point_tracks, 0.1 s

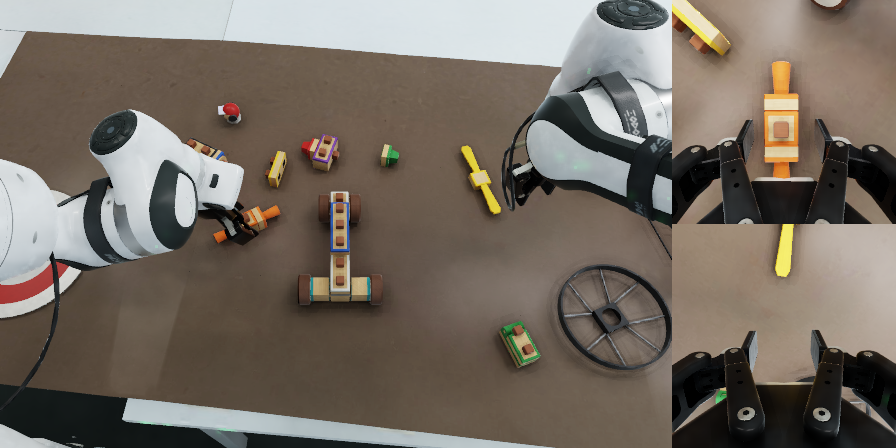R 316 -50 851, 1 50 87, 92 -34 19, 49. L -164 -4 955, 31 32 89, 49 75 -44, 61. Camera 859, -1 -49 -87
0: (560.6, 145.7, 0.747)
1: (515.4, 199.9, 0.845)
2: (552.0, 185.7, 0.858)
10: (209.5, 197.2, 0.848)
11: (253.9, 239.0, 0.937)
12: (235.4, 205.0, 0.973)

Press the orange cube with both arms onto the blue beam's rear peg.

0: (560.6, 145.7, 0.747)
1: (515.3, 199.9, 0.845)
2: (552.1, 185.7, 0.857)
10: (210.5, 197.1, 0.850)
11: (250.0, 229.8, 0.949)
12: (240.7, 212.7, 0.967)
